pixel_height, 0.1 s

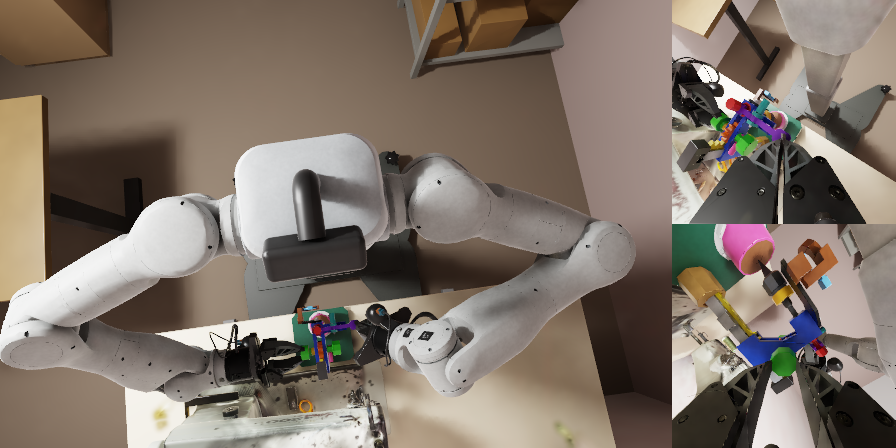R -74 893 -149, 99 1 16, -12 -57 81, 30. L 46 862 -85, -48 87 11, 71 31 63, 0. Camera 1047, 0 99 16, 100 0 0

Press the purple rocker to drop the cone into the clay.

R303353155500500500470 L357325180500499500500
